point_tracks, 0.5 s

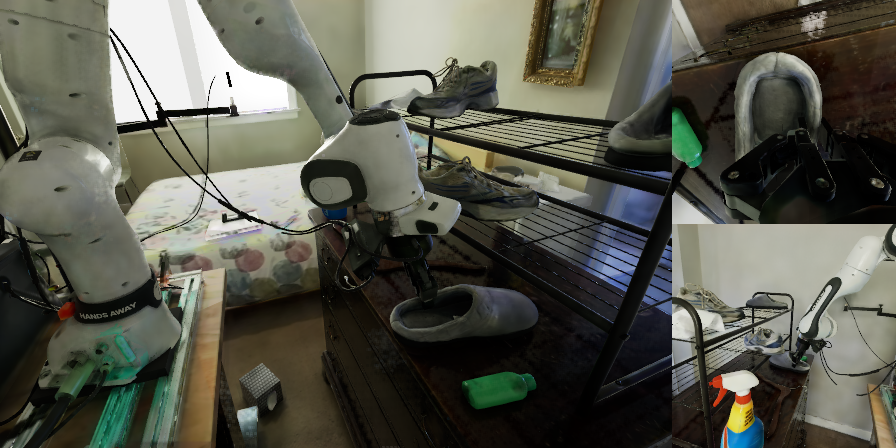R 164 138 604, 33 83 45, -13 -43 89, 19. Camera 440, -6 -90 -43
0: (410.1, 246.4, 0.550)
1: (429.0, 305.4, 0.586)
2: (421.2, 292.1, 0.621)

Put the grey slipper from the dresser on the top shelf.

0: (395.9, 241.0, 0.538)
1: (414.3, 298.3, 0.582)
2: (410.5, 291.4, 0.600)
